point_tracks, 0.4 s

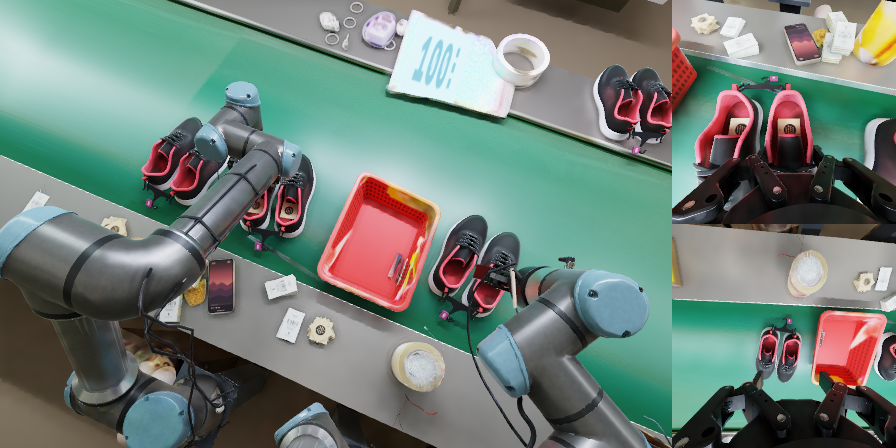R 334 117 728, 4 7 100, -94 -34 7, 88. L -229 -106 1064, -6 60 79, -99 -16 5, 75. Camera 1025, 0 -31 -95
0: (532.6, 288.5, 0.608)
1: (529.1, 291.8, 0.724)
2: (477.0, 273.0, 0.731)
10: (252.7, 157.1, 0.969)
11: (242.0, 185.4, 1.067)
12: (273.5, 190.3, 1.062)

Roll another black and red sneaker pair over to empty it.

0: (544.6, 374.8, 0.525)
1: (545.6, 342.5, 0.638)
2: (484.5, 326.3, 0.646)
10: (252.7, 157.0, 0.969)
11: (248.7, 186.4, 1.065)
12: (266.8, 189.2, 1.063)
